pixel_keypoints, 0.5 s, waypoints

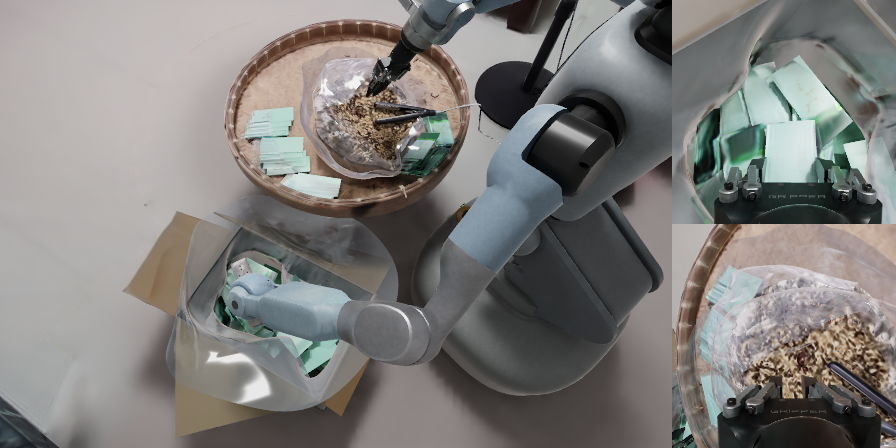R 90 -331 1090, -45 42 79, 77 -26 58, 21. L -212 203 1180, -13 18 97, 90 -40 20, 52. Camera 1406, -1 -45 -89

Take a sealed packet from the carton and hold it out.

R562255501529307499542304503 L419606478433600480411614481
